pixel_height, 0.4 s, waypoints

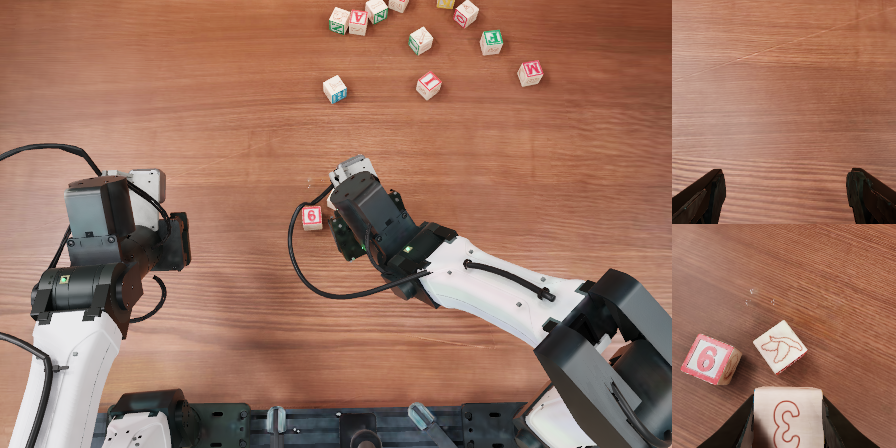R 17 801 283, -26 78 57, 90 -1 43, 29. L -249 738 236, -1 84 55, 100 -1 3, 60. Camera 876, -1 95 31, 100 1 0

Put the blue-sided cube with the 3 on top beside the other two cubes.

R345227049500487501489 L161228139500500500501
